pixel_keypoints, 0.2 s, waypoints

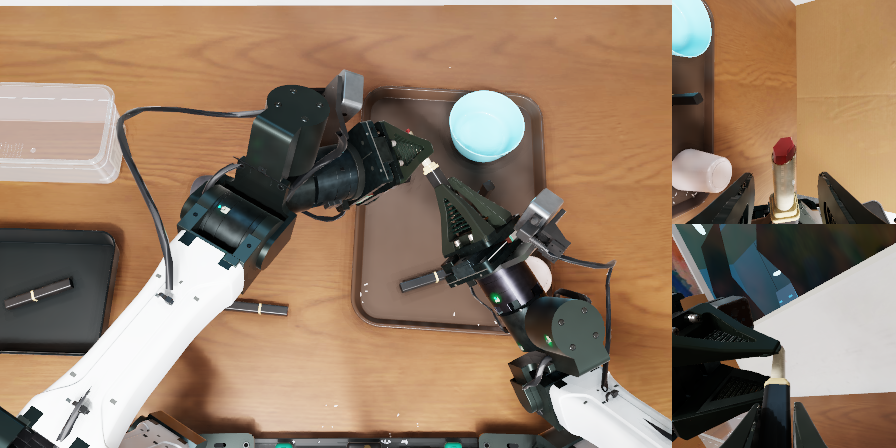R 124 -35 673, -55 -84 -2, 64 -43 64, 14. L 87 -76 668, 84 -24 49, 43 -26 -86, 30. Camera 908, 0 -34 -94

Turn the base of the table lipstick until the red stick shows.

R668593499602465519616451477 L486430501593383499566410504
